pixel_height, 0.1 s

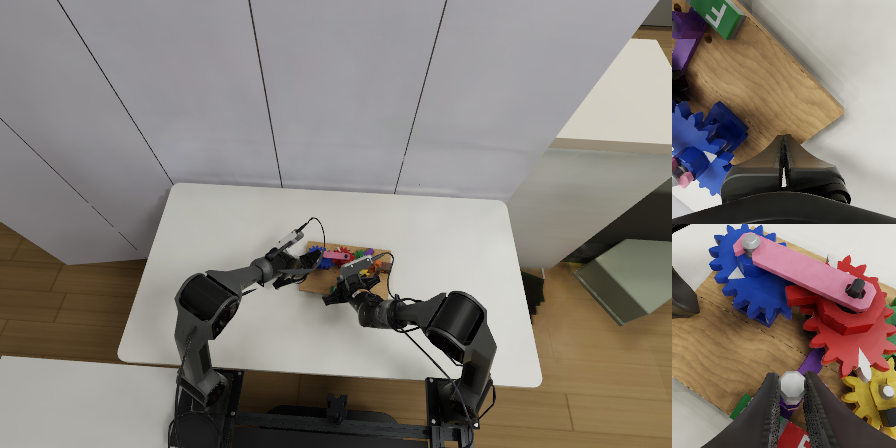R 32 1019 390, -30 69 65, 91 1 42, 13. L -83 1058 431, 19 94 28, -79 32 -52, 0. Camera 1091, 1 87 49, 100 -1 0

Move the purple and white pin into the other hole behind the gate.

R340279070499500499487 L301279011492500505500
